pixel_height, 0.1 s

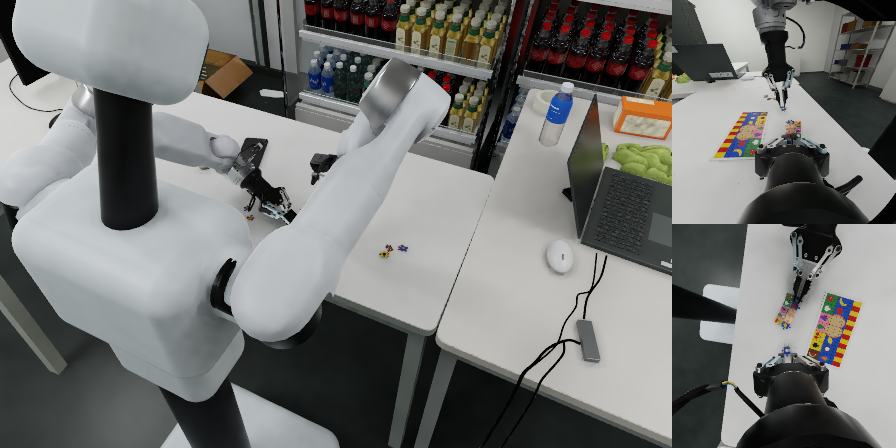R 15 951 886, -7 100 -4, 28 6 96, 14. L -99 968 945, 71 50 -50, -58 0 -81, 8. Camera 978, 0 71 70, 100 0 0

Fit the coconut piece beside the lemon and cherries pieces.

R339237028499482502497 L299227009500500500499
